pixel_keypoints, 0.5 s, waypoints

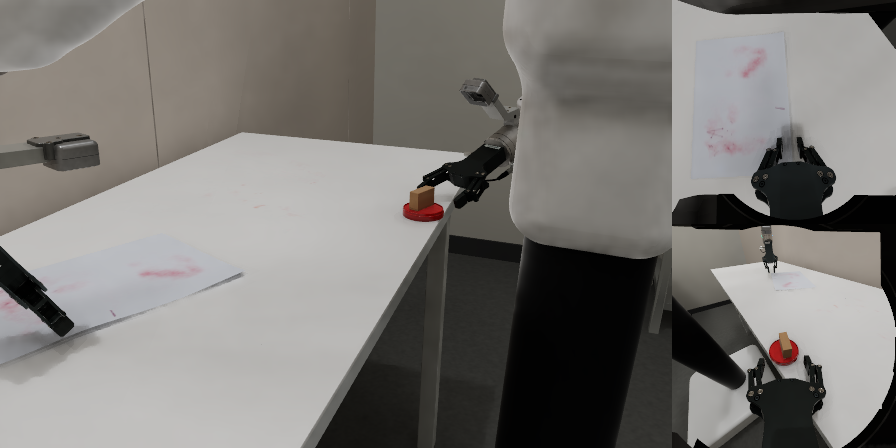R 170 -48 1034, -73 55 -41, -62 -27 74, 72. L -284 94 647, 36 69 63, 70 26 -67, 27. Camera 343, 0 -94 -35

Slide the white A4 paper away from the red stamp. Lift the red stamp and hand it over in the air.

R645413495618480495577459495 L140536504228666504211644500
